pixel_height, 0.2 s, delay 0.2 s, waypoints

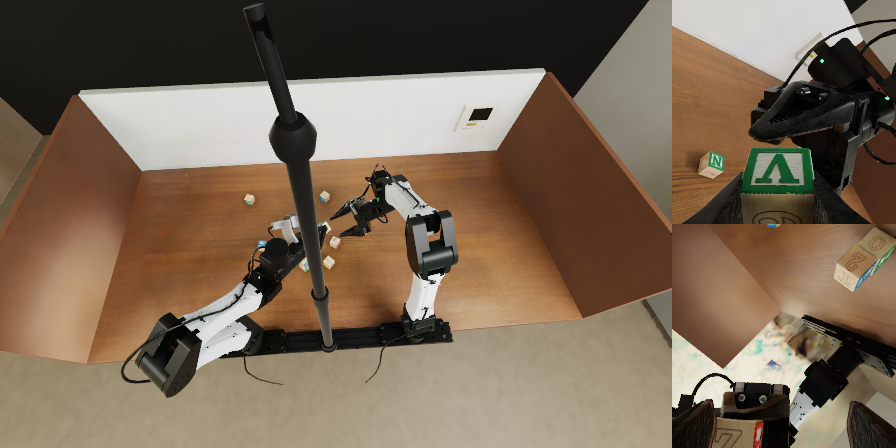R 6 798 474, -88 41 -24, 47 69 -56, 61. L -47 759 439, 62 13 77, 58 -74 -34, 30. Camera 995, 0 86 52, 100 0 0

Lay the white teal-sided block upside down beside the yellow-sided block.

R353222190535517487501 L324235207491504518490
